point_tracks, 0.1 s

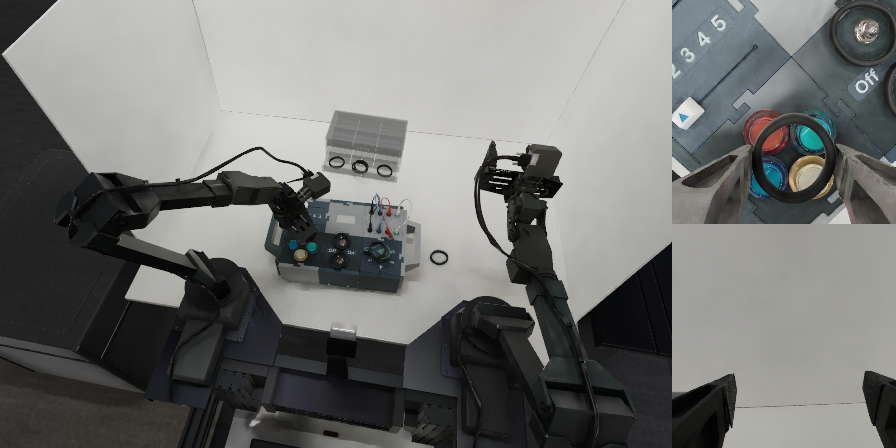R 354 -146 827, 12 -81 58, 99 13 -2, 67. L -80 18 987, 25 39 89, 59 66 -46, 43. Camera 976, 0 -56 -83
0: (519.5, 197.4, 0.757)
1: (489.6, 148.9, 0.827)
2: (532.6, 154.5, 0.826)
10: (285.3, 210.1, 0.880)
11: (310.3, 240.1, 0.972)
12: (295.9, 222.7, 1.001)

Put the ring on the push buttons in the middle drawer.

0: (519.5, 197.3, 0.757)
1: (489.5, 148.8, 0.827)
2: (532.6, 154.3, 0.826)
10: (290.1, 191.0, 0.883)
11: (313.2, 219.3, 0.980)
12: (302.8, 207.6, 1.000)
